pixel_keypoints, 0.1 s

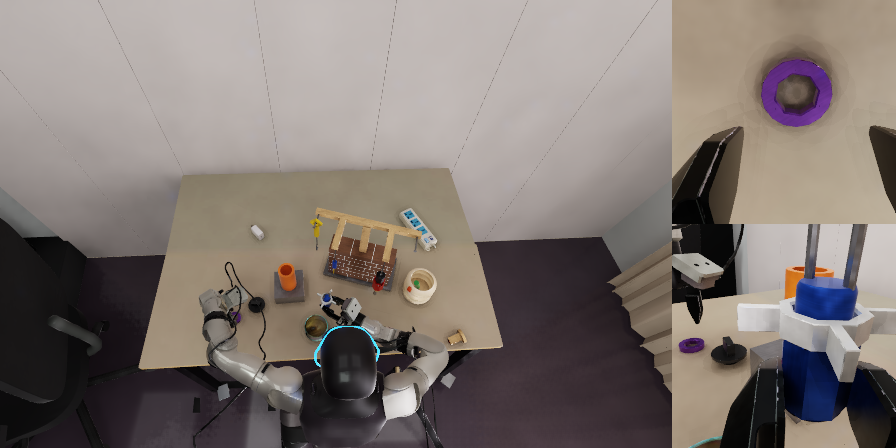R -33 244 1108, -86 -43 26, 50 -71 49, 30. L -350 305 1162, 7 51 86, 58 68 -45, 65. Camera 1189, 3 -56 -83

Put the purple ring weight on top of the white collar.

R523645500488620507492613494 L375627498402654502389620504
